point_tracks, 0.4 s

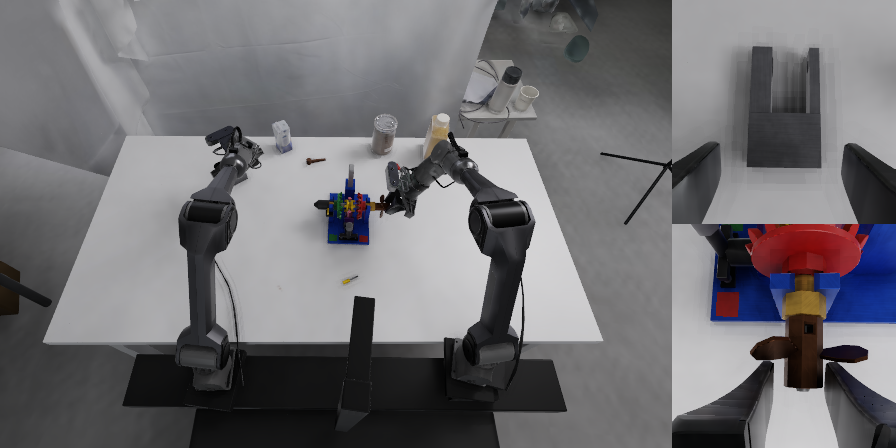R 151 -54 1028, -52 48 71, 2 -82 57, 30. L -305 -170 1103, -34 7 94, 81 -49 33, 67. Camera 927, 2 -52 -85
0: (418.4, 181.1, 0.943)
1: (390.1, 212.1, 1.014)
2: (388.9, 197.9, 1.042)
10: (239.2, 158.6, 0.991)
11: (248.2, 161.7, 1.118)
12: (222.4, 174.3, 1.089)

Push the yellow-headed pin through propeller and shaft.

0: (419.0, 184.6, 0.879)
1: (395.4, 218.8, 0.960)
2: (393.0, 203.3, 0.986)
10: (239.2, 158.6, 0.991)
11: (248.1, 161.7, 1.118)
12: (222.5, 174.3, 1.089)
